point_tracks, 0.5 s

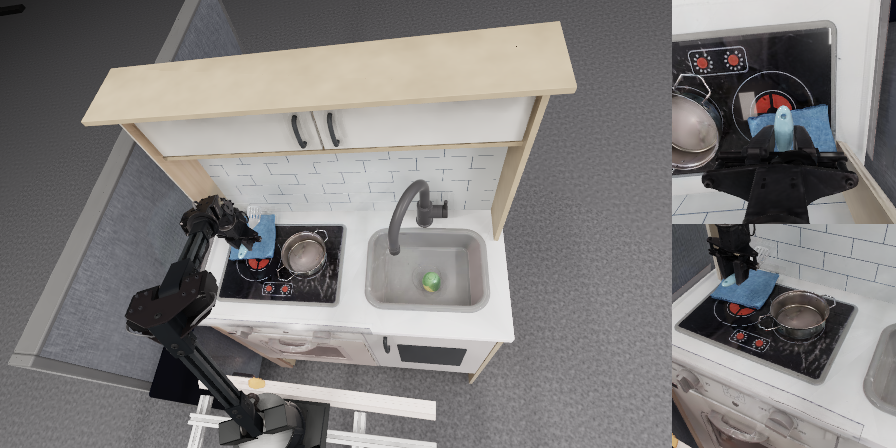R -200 42 840, 18 48 86, -96 -8 25, 19. Camera 764, -19 -49 -85
0: (219.2, 216.1, 0.737)
1: (251.9, 244.5, 0.835)
2: (235.8, 242.7, 0.845)

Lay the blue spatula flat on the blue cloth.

0: (217.8, 220.6, 0.763)
1: (248.0, 248.1, 0.861)
2: (235.3, 246.9, 0.869)
